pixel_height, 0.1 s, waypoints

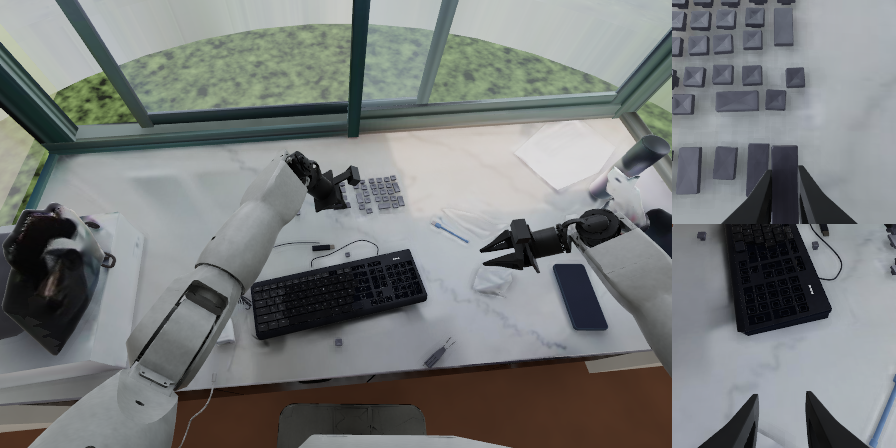R 347 695 308, -79 61 0, -1 0 100, 28. L 19 777 503, 55 83 7, 14 -1 -99, 16. Base. Head 0 61. Camera 826, 0 87 49, 100 0 0

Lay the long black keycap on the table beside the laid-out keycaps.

R487257131500500500499 L341204043501498500484 B500500500
